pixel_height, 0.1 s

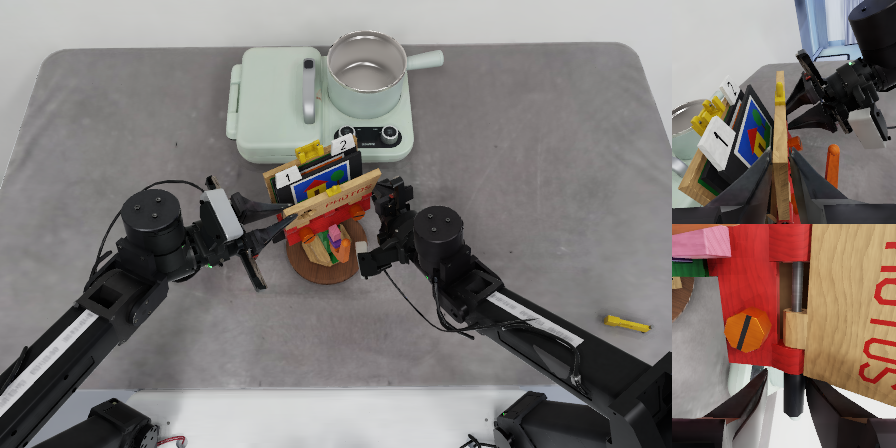R 71 702 379, -43 37 82, -16 -93 33, 26. L -68 614 298, 83 26 49, 45 20 -87, 10. Camera 873, 0 91 42, 100 0 0

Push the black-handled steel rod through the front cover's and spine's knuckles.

R381191176502503500501 L286214259500500500496
